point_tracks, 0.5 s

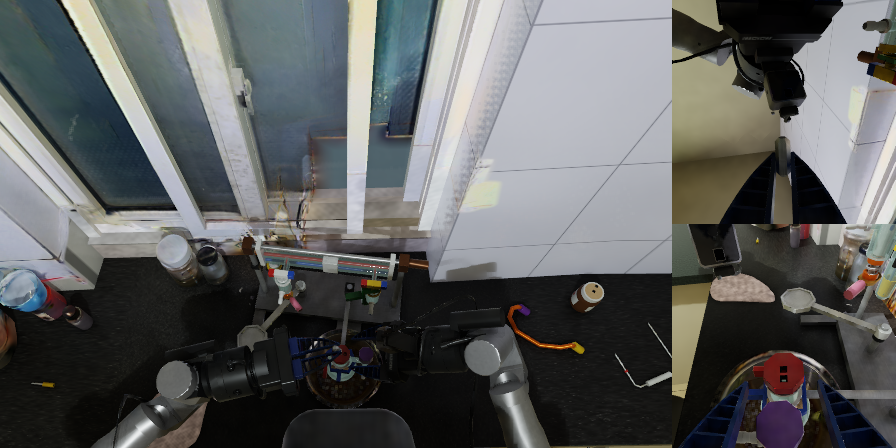R 44 272 1137, -86 15 49, 10 -89 45, 55. L -5 228 988, 97 -24 0, -21 -84 49, 11. Camera 1316, -2 -45 -89
0: (409.9, 351.4, 1.078)
1: (355.6, 371.8, 1.120)
2: (358.5, 335.9, 1.154)
10: (269.4, 364.7, 0.987)
11: (331.7, 341.0, 0.995)
12: (335.1, 357.1, 0.980)

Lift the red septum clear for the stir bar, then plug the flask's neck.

0: (393.4, 352.5, 1.096)
1: (340.5, 372.8, 1.138)
2: (343.8, 337.1, 1.172)
10: (269.4, 364.7, 0.987)
11: (332.2, 343.7, 0.993)
12: (334.5, 354.2, 0.983)
